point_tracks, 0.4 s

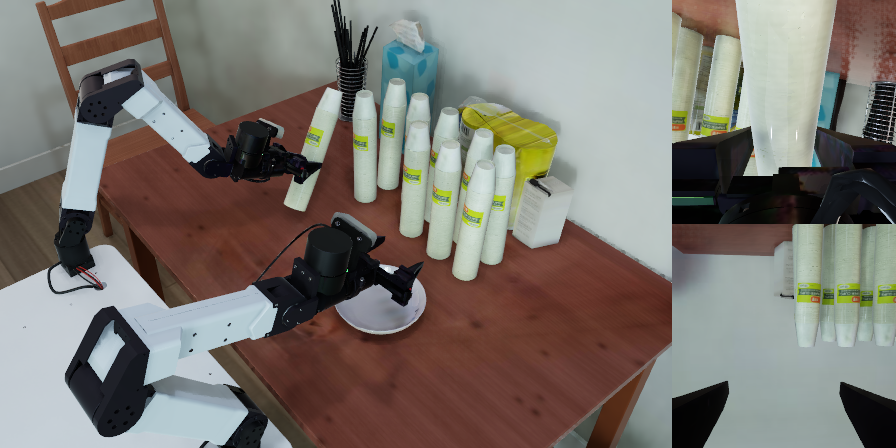R 99 48 1083, 71 -27 65, -68 -46 56, 80. L -56 -135 1515, 77 -10 63, -62 -35 70, 49. Camera 988, 0 -77 -64
0: (345.0, 278.4, 1.005)
1: (422.6, 270.2, 1.055)
2: (375.8, 239.1, 1.111)
10: (265.0, 165.1, 1.439)
11: (301.5, 158.1, 1.539)
12: (320.0, 167.2, 1.490)

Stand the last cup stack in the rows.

0: (345.0, 278.5, 1.005)
1: (422.6, 270.2, 1.055)
2: (375.7, 239.1, 1.111)
10: (283.7, 181.4, 1.419)
11: (323.3, 156.6, 1.491)
12: (336.7, 163.9, 1.457)
